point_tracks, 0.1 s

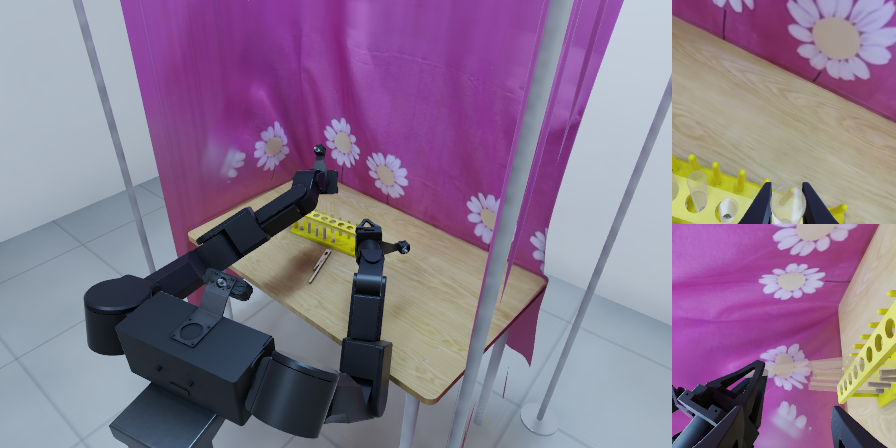R 83 12 1325, -3 -57 82, 0 82 57, 44. L -13 -122 1453, 37 -3 93, 93 1 -37, 15. Base. Camera 958, 0 -83 -56
0: (370.1, 255.6, 1.227)
1: (366.5, 218.9, 1.307)
2: (365.8, 237.7, 1.343)
10: (315.7, 181.7, 1.342)
11: (337.2, 183.5, 1.447)
12: (326.5, 183.7, 1.460)
base: (0.000, 0.000, 0.000)

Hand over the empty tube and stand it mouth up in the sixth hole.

0: (370.1, 255.5, 1.226)
1: (366.5, 218.6, 1.306)
2: (365.8, 237.7, 1.343)
10: (320.6, 181.4, 1.336)
11: (338.4, 182.9, 1.446)
12: (332.2, 182.7, 1.453)
base: (0.000, 0.000, 0.001)
